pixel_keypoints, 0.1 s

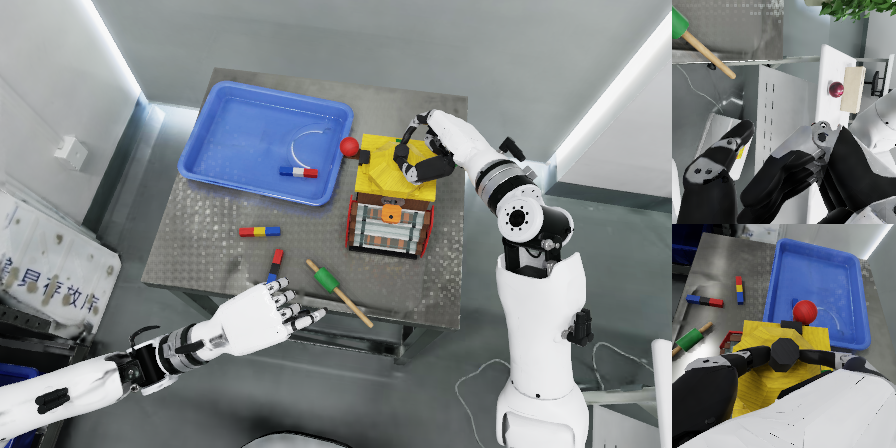R 102 -111 671, -72 7 69, 14 -96 24, 22, tips -5 114 211, -5 154 203, -15 117 145, -33 120 143, -51 125 142. L -32 131 639, 85 27 46, 53 -28 -80, 44, tips 86 93 178, 88 166 183, 74 120 126, 90 120 117, 107 125 111. Camera 799, 0 -41 -91

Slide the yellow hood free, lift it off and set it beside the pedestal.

R639374497565407502567389494 L401609500490629497467638502i500500500
